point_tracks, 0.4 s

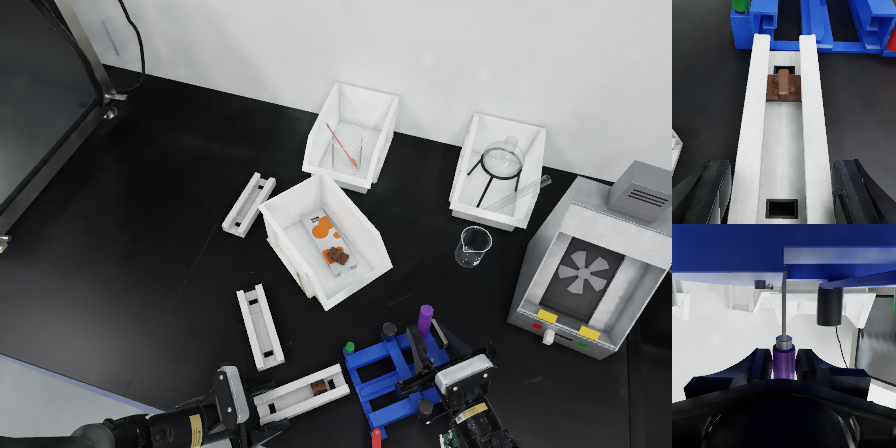R 139 169 704, -38 -74 56, -93 31 -21, 18. L -99 291 718, 79 2 61, 37 78 -50, 47. Camera 790, 1 -54 -84
0: (465.1, 404.6, 0.637)
1: (434.7, 326.7, 0.708)
2: (413.5, 335.4, 0.700)
10: (201.3, 424.1, 0.644)
11: (280.5, 426.3, 0.701)
12: (268.0, 385.0, 0.735)

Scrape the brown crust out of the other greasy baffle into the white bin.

0: (468.4, 401.6, 0.614)
1: (431.5, 323.2, 0.682)
2: (419.9, 328.0, 0.678)
10: (193.4, 423.1, 0.623)
11: (271.5, 411.4, 0.691)
12: (267.1, 396.4, 0.703)
